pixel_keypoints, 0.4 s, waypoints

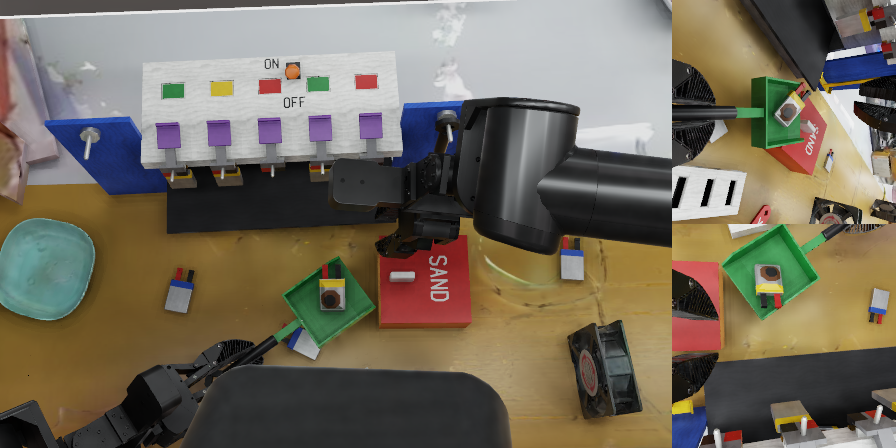R 65 8 966, -28 21 94, 2 -97 23, 29. L -115 176 996, 69 -33 65, 58 79 -22, 14. Camera 1104, 0 -27 -96

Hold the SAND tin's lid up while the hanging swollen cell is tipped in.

R596538558571599552570542554 L338765500417709501409690498
